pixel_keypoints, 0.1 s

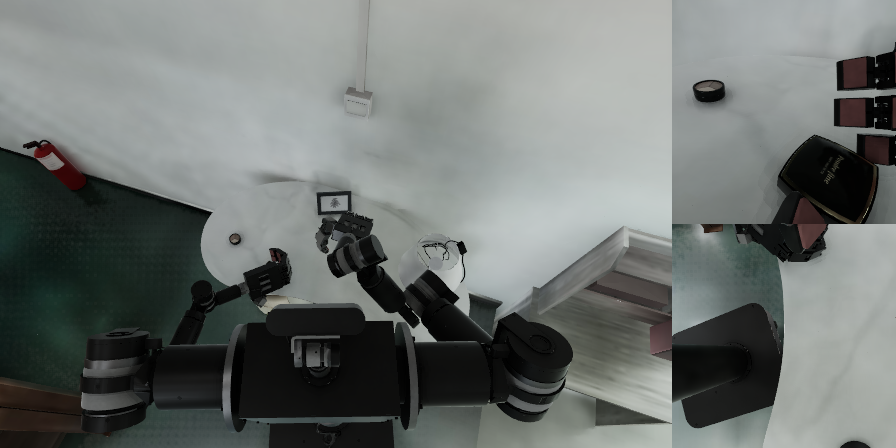R -5 83 1313, -67 -14 73, 69 24 68, 117, tips -35 85 168, 68 209 225, 64 237 201, 63 255 168. L -279 198 1616, 34 39 86, -40 88 -24, 57, tips -28 -96 158, -10 -169 178, -31 -177 144, -31 -193 115. Camera 1552, -1 -48 -88

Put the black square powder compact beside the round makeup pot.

R524546500485530503511542498t500500500i499500500m499500500r499500500 L425560498436583499442561498t500500501i500500500m500501500
